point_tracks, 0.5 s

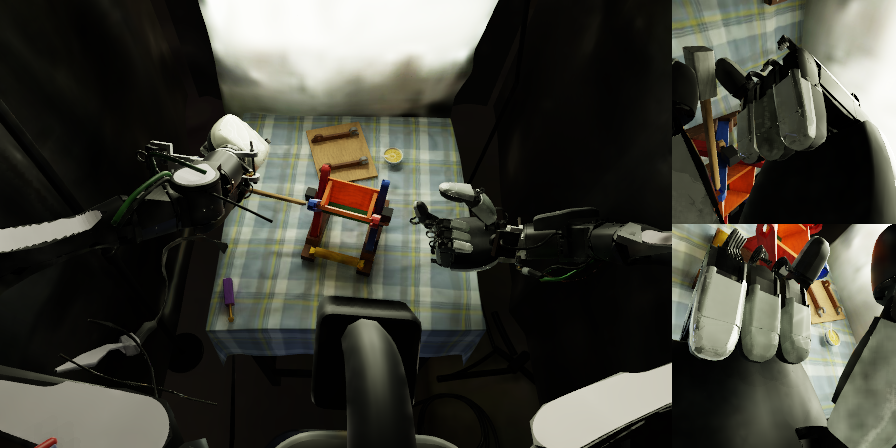R 153 -38 684, -55 -84 5, 66 -47 -59, 33, tips 44 102 68, 46 42 74, 24 75 6, 38 73 -9, 50 73 -26. L -195 -72 763, 1 50 87, 28 -83 48, 14, tips 39 -92 70, 39 -51 72, 23 -73 11, 38 -73 -4, 48 -73 -18. Camera 755, 1 -50 -86
0: (474.7, 263.3, 0.678)
1: (419.3, 208.0, 0.700)
2: (445.7, 191.2, 0.668)
3: (0.044, 0.102, 0.068)
4: (0.046, 0.042, 0.074)
5: (0.024, 0.075, 0.006)
6: (0.038, 0.073, -0.009)
7: (0.050, 0.073, -0.026)
10: (208.6, 138.0, 0.659)
11: (230.2, 176.1, 0.771)
12: (222.4, 191.2, 0.755)
13: (0.039, -0.092, 0.070)
14: (0.039, -0.051, 0.072)
15: (0.023, -0.073, 0.011)
16: (0.038, -0.073, -0.004)
17: (0.048, -0.073, -0.018)

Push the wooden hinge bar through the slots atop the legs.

0: (478.4, 260.5, 0.656)
1: (409.5, 222.4, 0.707)
2: (431.4, 195.0, 0.680)
3: (0.045, 0.101, 0.068)
4: (0.046, 0.043, 0.073)
10: (208.7, 138.0, 0.659)
11: (228.7, 179.1, 0.768)
12: (224.1, 188.0, 0.758)
